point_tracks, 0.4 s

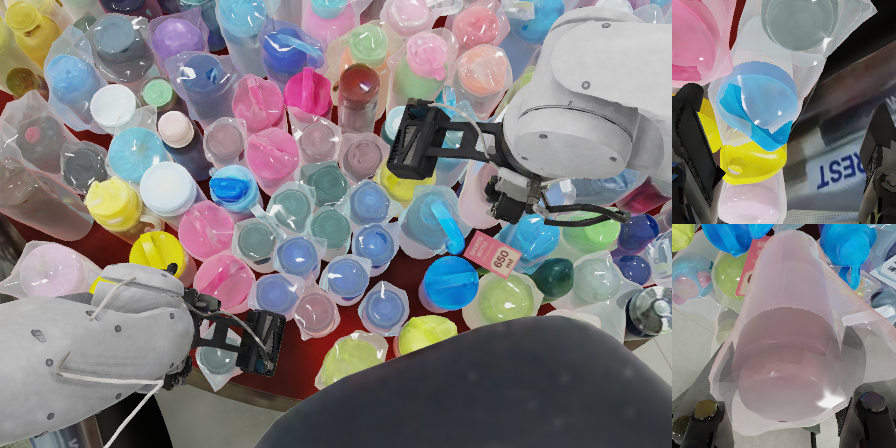R 174 -38 720, 0 21 98, 31 -93 20, 55. L -180 143 845, 0 21 98, -19 96 -20, 81. Camera 1049, 0 -21 -98
0: (537.3, 150.3, 0.603)
1: (494.6, 220.4, 0.712)
2: (513.4, 154.1, 0.728)
10: (164.1, 337.1, 0.728)
11: (177.9, 384.0, 0.835)
12: (197.4, 300.9, 0.855)

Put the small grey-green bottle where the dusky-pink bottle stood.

0: (537.3, 150.2, 0.603)
1: (499.9, 201.9, 0.717)
2: (508.4, 171.6, 0.723)
10: (181.5, 345.4, 0.731)
11: (194.2, 391.5, 0.838)
12: (211.2, 308.8, 0.859)
